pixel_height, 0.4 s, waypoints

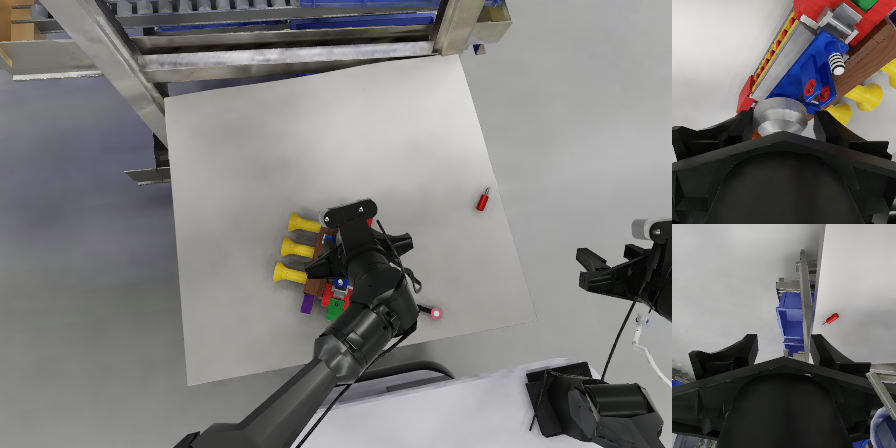R 394 599 124, -4 82 57, -100 1 -8, 57. L 26 673 163, -16 83 53, -96 0 -28, 55. Camera 750, 1 96 27, 100 -1 0

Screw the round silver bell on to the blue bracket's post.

R609255151500500500499 L352238081488481489499
